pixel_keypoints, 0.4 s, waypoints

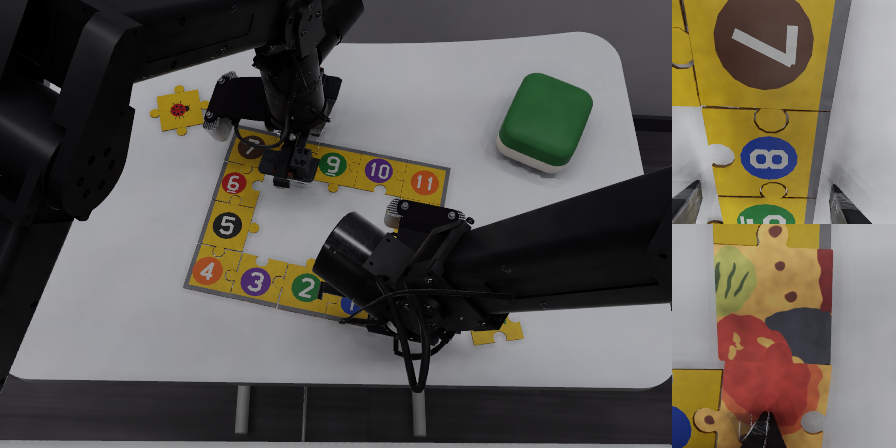R 70 89 728, 1 14 99, 98 21 -4, 0. L -33 -83 804, 7 43 90, 22 -89 41, 63. Camera 711, 2 -42 -91

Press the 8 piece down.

R582632509562637507581643507 L457289484475338488457434485
